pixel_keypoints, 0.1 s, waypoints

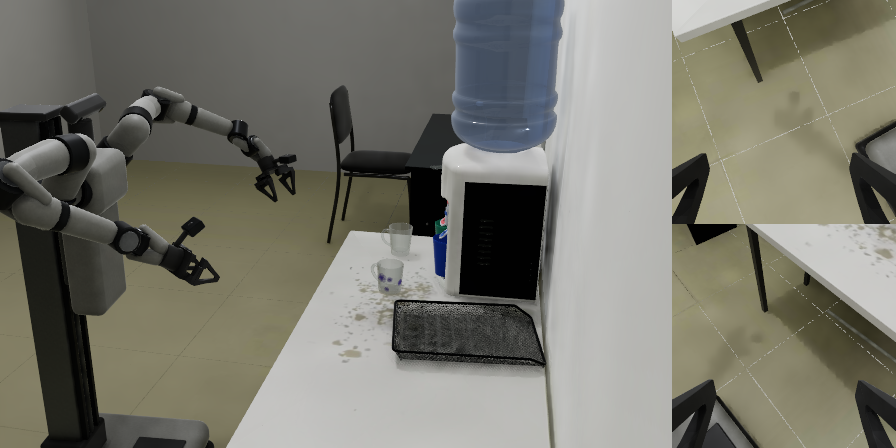R -318 117 1820, 66 36 66, 61 27 -75, 89. L -170 -94 2419, 47 88 -3, -58 28 -76, 89. Base. Camera 873, 0 -94 -34

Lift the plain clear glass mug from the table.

R331546501361561500382581500 L431408500437463500459451500 B506499500
